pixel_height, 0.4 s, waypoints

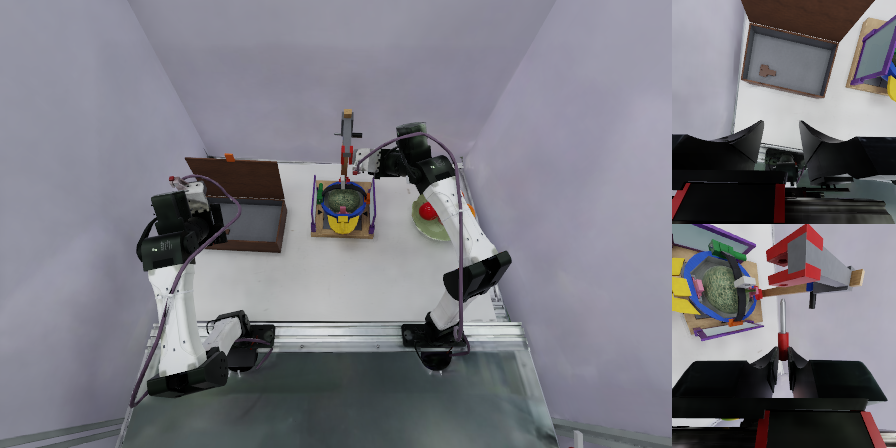R 147 630 583, -47 59 65, 5 -72 69, 16. L -332 678 359, -12 72 69, 99 0 17, 59. Camera 973, 1 87 50, 100 -2 0

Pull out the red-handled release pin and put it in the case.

R381179344490504512484 L211232295500500500501
